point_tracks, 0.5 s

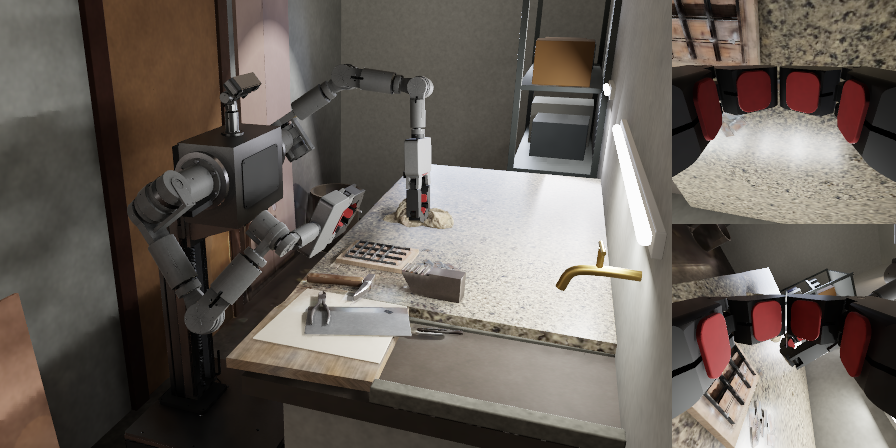R 54 -55 1949, 40 -24 88, 41 -82 -41, 1. L 273 6 2089, 4 99 17, 41 -17 90, 0. Camera 798, 0 -94 -34
0: (338.4, 215.1, 1.843)
1: (352.3, 208.9, 1.953)
2: (355.2, 203.1, 1.944)
10: (418.6, 189.6, 2.069)
11: (420.1, 225.4, 2.098)
12: (418.3, 226.5, 2.080)

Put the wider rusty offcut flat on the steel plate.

0: (339.7, 220.2, 1.817)
1: (354.7, 213.9, 1.927)
2: (357.8, 208.7, 1.918)
10: (426.5, 192.6, 2.053)
11: (428.2, 228.6, 2.081)
12: (426.4, 229.7, 2.064)
